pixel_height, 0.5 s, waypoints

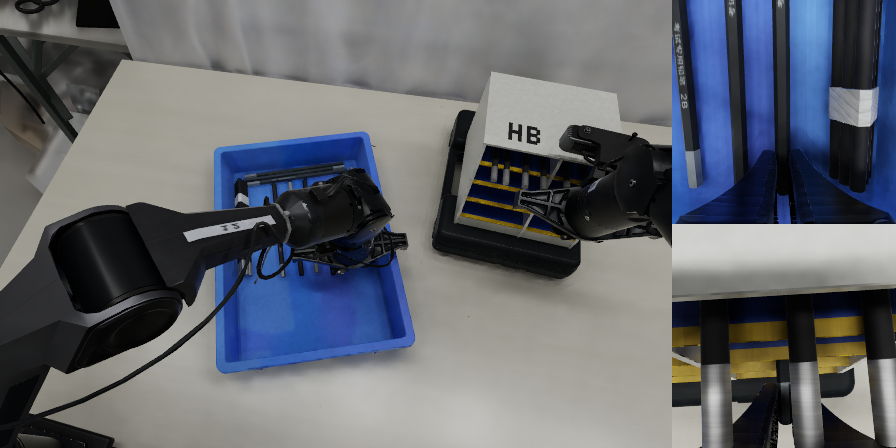R 302 520 292, 9 94 32, 96 0 -27, 7. L 16 638 291, -4 99 14, 99 2 14, 7. Camera 654, 0 87 49, 100 0 0

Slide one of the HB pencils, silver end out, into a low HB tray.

R564226134501500499515 L349265024500500497493
